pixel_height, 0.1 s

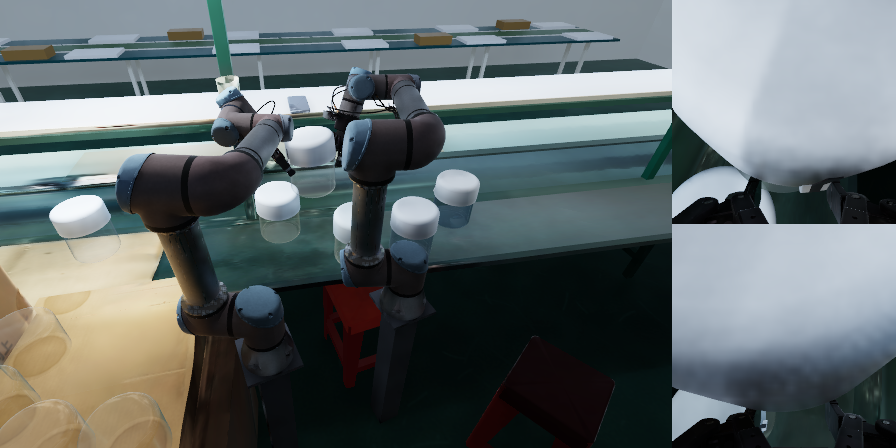R -2 645 1203, -28 92 -28, -36 17 92, 61. L -159 637 1131, 51 85 10, 37 -11 -92, 60. Camera 969, 0 61 79, 100 0 0

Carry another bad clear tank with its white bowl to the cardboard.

R328163326500500501499 L283171335500501499501
